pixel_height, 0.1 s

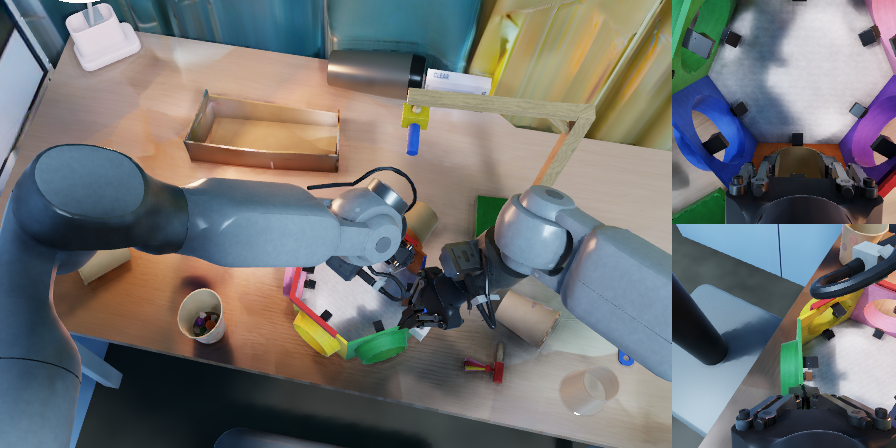R 99 991 278, -44 88 -15, -32 -1 95, 4. L 92 1039 420, 20 95 23, -76 0 65, 45. Camera 1089, 0 91 41, 100 0 0

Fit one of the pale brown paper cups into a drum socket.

R402326098500500500496 L393246068500500500499
